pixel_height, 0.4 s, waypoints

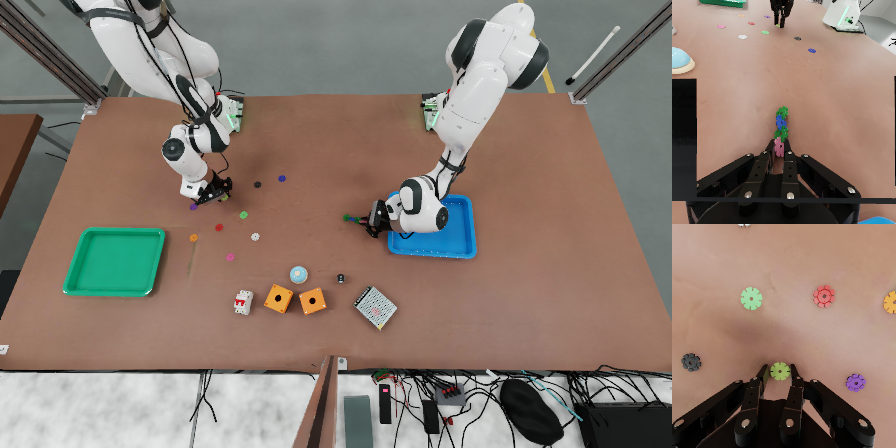R -486 1032 496, 0 100 0, -87 0 -50, 38. L 99 1024 376, -60 76 26, 24 -14 96, 17. Camera 1043, -1 94 34, 100 1 0

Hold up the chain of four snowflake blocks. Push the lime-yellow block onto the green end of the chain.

R223196013500500500462 L364221022499500500483
